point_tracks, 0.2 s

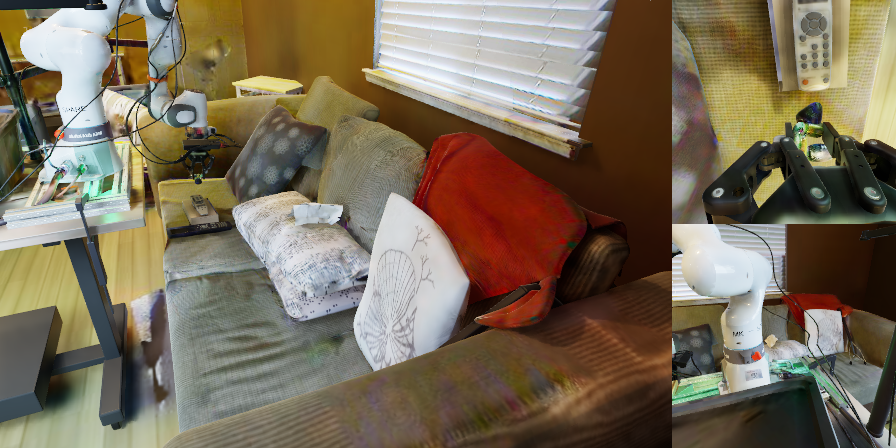R -566 -197 1774, -11 88 47, -92 9 -37, 37. Camera 424, 0 -87 -48
0: (197.2, 148.3, 1.717)
1: (205.6, 176.0, 1.784)
2: (191.2, 176.6, 1.763)

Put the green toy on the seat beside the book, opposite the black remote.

0: (199.2, 157.6, 1.753)
1: (206.8, 184.2, 1.819)
2: (195.8, 185.0, 1.803)
